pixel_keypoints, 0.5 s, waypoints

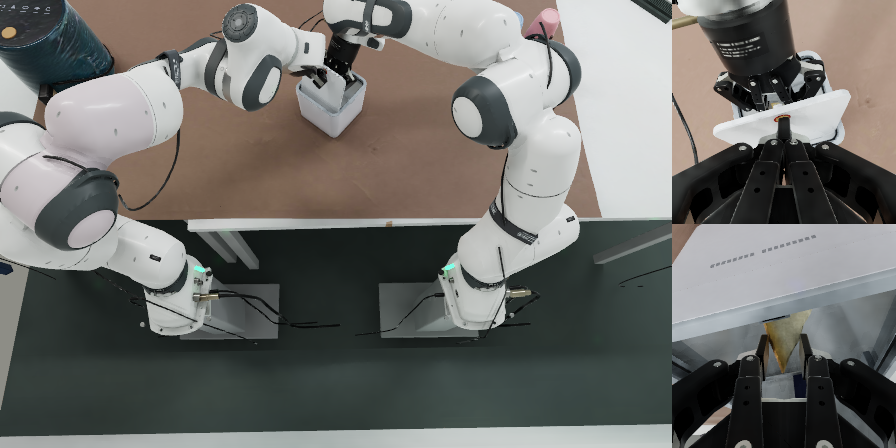R -23 -359 1193, -32 62 72, 61 72 -34, 30. L -38 -368 1071, 37 -7 93, 57 80 -17, 0. Camera 1122, 0 -31 -95

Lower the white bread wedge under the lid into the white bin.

R508244496488293501502315496 L463255500487280500482271500
